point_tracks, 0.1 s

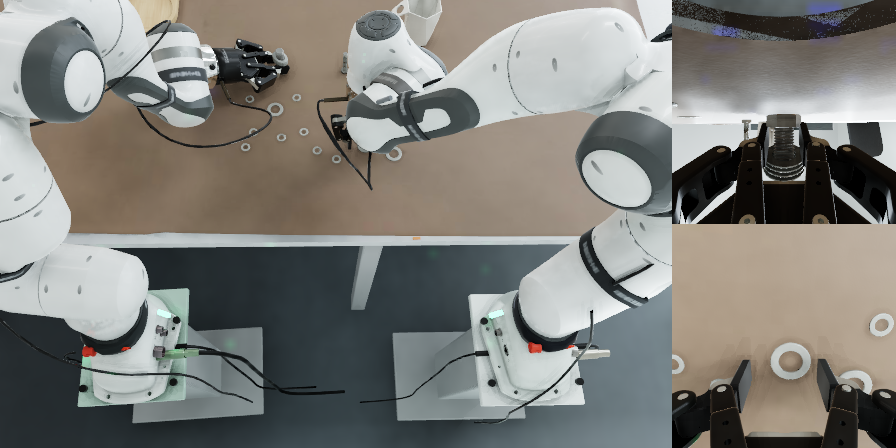R 58 -172 1113, -2 38 93, 99 -8 6, 58. L -124 -360 1183, 82 -20 54, -42 -85 32, 31. Camera 985, 2 -37 -93
0: (367.9, 110.0, 1.002)
1: (345.3, 144.1, 1.111)
2: (381.6, 141.4, 1.116)
10: (231.5, 66.1, 1.119)
11: (276.6, 55.9, 1.191)
12: (285.2, 72.7, 1.175)

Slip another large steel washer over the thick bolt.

0: (369.6, 113.0, 1.014)
1: (347.3, 146.1, 1.123)
2: (383.5, 144.0, 1.126)
10: (232.1, 68.3, 1.124)
11: (279.5, 63.6, 1.192)
12: (282.9, 70.2, 1.186)
